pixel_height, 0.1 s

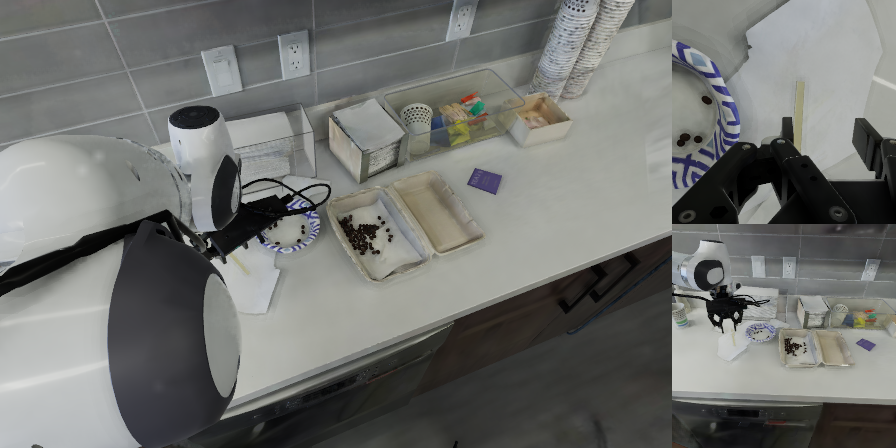R -210 738 479, -3 100 0, -73 -2 -68, 50. Camera 998, 0 80 60, 100 0 0

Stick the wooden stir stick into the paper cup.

R238244260500501497501
